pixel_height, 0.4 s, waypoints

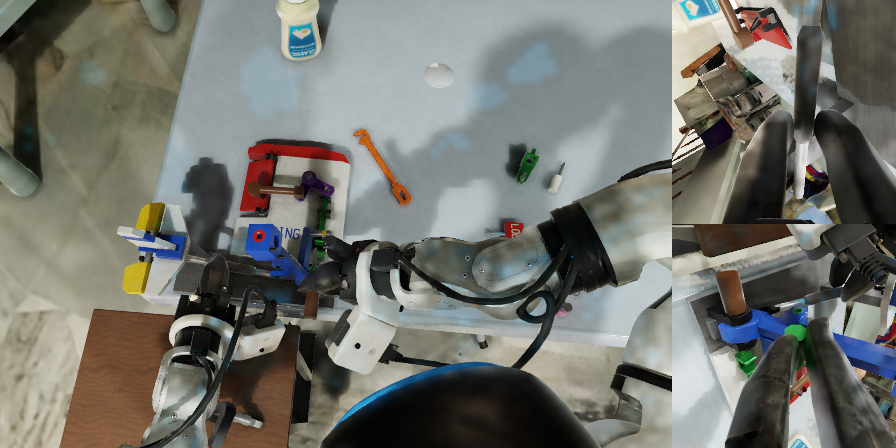R -18 549 144, -65 74 15, -72 -67 17, 11. L -145 602 171, -2 47 88, -34 82 -45, 11. Camera 661, 0 94 35, 100 0 0

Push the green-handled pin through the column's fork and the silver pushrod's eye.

R319278112500500500489 L206268059500501496489
